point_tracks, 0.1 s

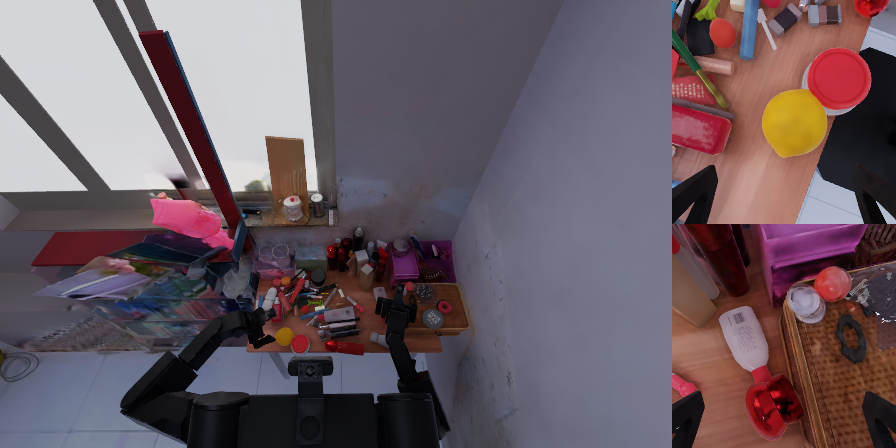R 233 313 1152, 18 -4 98, 97 17 -17, 99. L -252 404 1132, 50 40 77, 37 70 -61, 85. Camera 1241, -2 -64 -77
0: (396.4, 315.0, 1.034)
1: (380.4, 301.3, 1.163)
2: (411.3, 307.8, 1.142)
10: (247.0, 325.3, 1.040)
11: (273.4, 342.5, 1.100)
12: (266.9, 317.4, 1.164)

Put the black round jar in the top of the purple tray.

0: (381.4, 307.3, 1.058)
1: (363.9, 296.7, 1.181)
2: (394.2, 298.3, 1.173)
10: (233.5, 325.6, 1.032)
11: (262.9, 339.2, 1.099)
12: (253.1, 315.4, 1.159)
